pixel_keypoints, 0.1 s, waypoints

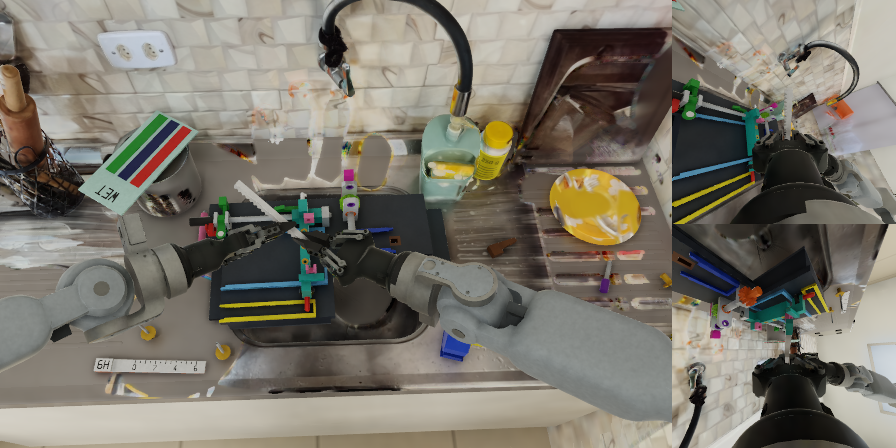R -57 22 835, -84 -28 47, -51 73 -47, 10. L -78 4 830, 80 -31 51, 45 -24 -86, 22. Camera 952, 0 -48 -88

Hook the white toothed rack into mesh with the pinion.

R529555499469513497462527502 L383541500455498502447506497
